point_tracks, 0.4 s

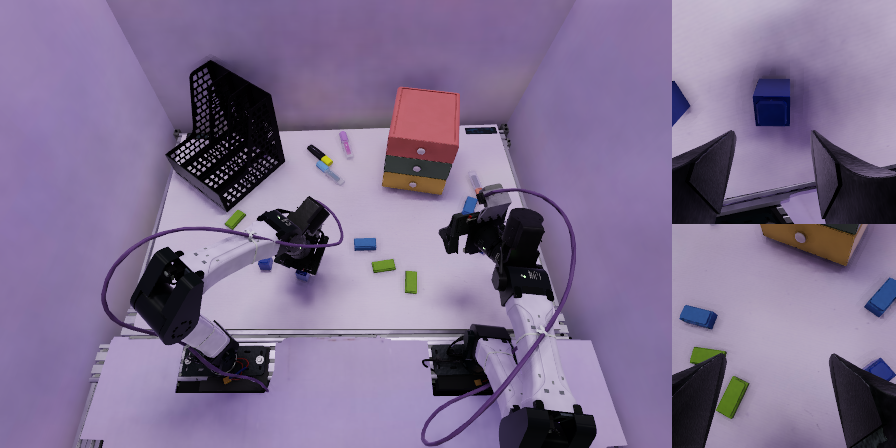R 290 7 882, -32 -52 79, 95 -20 25, 82. L -90 110 968, 11 23 97, 94 29 -17, 60. Camera 952, -2 -52 -86
0: (491.0, 257.0, 0.787)
1: (439.2, 231.5, 0.869)
2: (476.3, 222.7, 0.895)
10: (291.2, 259.5, 0.852)
11: (315.8, 270.7, 0.961)
12: (287.5, 261.3, 0.975)

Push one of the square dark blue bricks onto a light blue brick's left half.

0: (491.0, 257.0, 0.787)
1: (439.2, 231.5, 0.869)
2: (476.4, 222.6, 0.895)
10: (290.3, 259.6, 0.848)
11: (315.9, 270.0, 0.957)
12: (287.9, 260.8, 0.972)
